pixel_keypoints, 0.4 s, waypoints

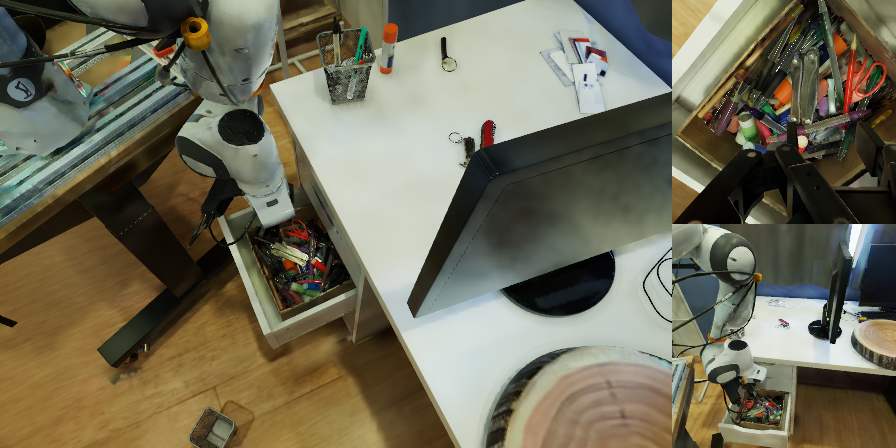R -120 11 961, 8 47 88, 35 -84 42, 47. Camera 662, 0 -46 -89

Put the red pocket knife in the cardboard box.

R412366272416447301438414299
